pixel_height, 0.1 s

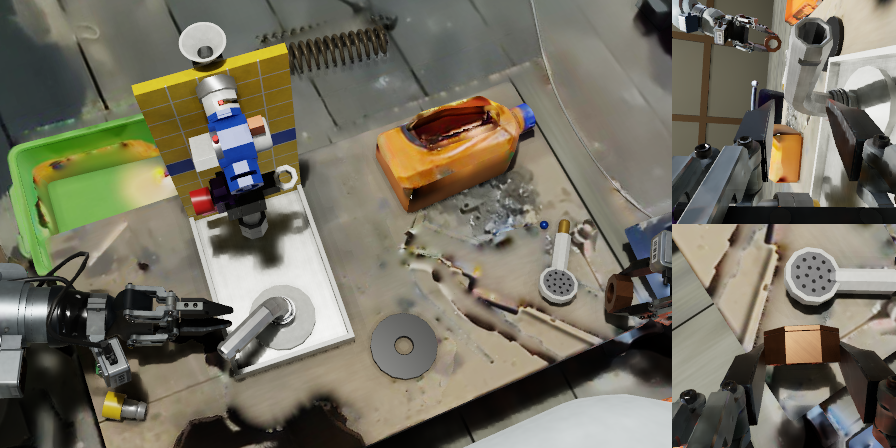R 352 923 288, -48 87 8, 16 0 99, 45. L -132 882 247, 98 18 5, -17 97 -19, 34. Camera 984, 0 92 38, 100 0 0

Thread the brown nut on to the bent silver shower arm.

R621295062500500501455 L222317101500500500501
